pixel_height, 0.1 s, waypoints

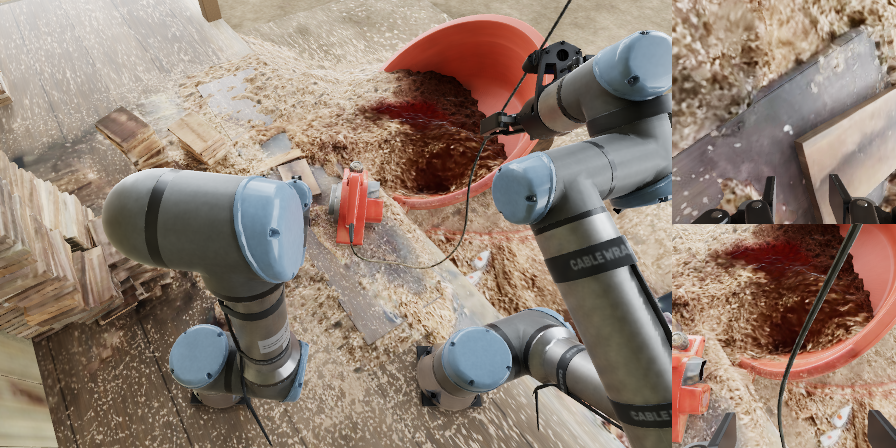R 346 509 522, 0 86 52, 100 0 -1, 88. L -97 881 621, -5 84 55, -7 -55 83, 40. Camera 926, 1 85 52, 100 -1 0

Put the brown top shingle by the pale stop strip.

L298201070499500500530
